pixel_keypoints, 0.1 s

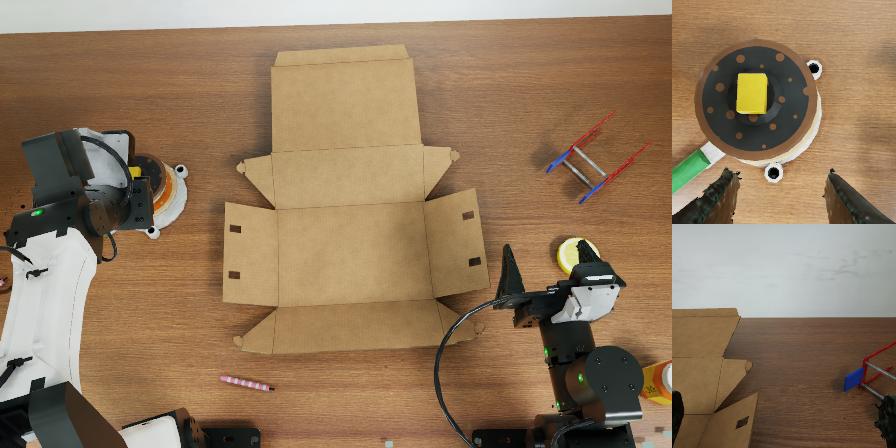R 268 36 711, -7 -91 41, 100 -6 3, 94. L -296 -42 812, -1 -21 98, 100 -3 1, 45. Camera 867, -3 -36 -93

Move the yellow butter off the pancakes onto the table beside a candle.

L253428512309427512269428513
